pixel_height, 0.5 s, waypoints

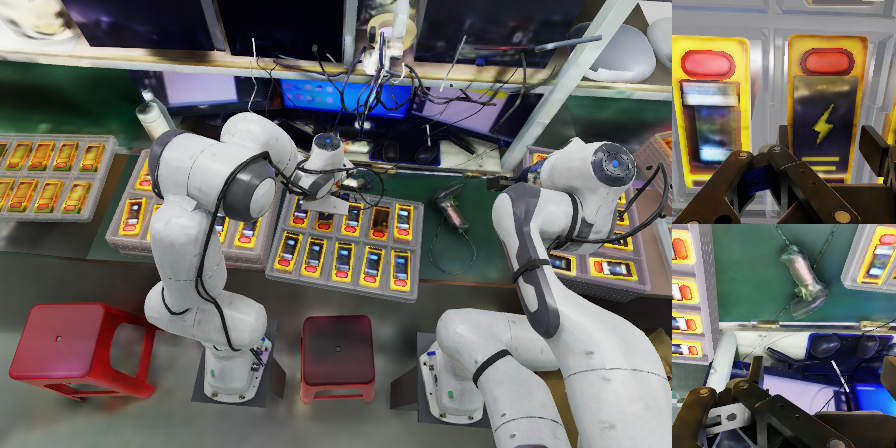R 429 759 498, 3 89 45, -100 0 6, 88. L -11 1101 634, 0 100 -1, -99 0 14, 58. Camera 1152, 2 88 47, 100 -2 0

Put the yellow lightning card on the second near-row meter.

L327212039500500500501
